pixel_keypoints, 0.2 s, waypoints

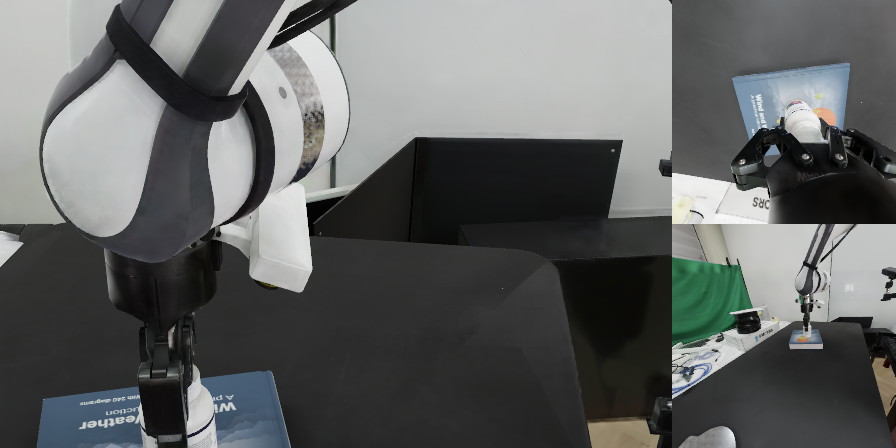R -122 151 657, -1 89 45, 10 45 -89, 56. Camera 535, 0 -89 -45

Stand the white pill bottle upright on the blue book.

R333594501350732518342859480
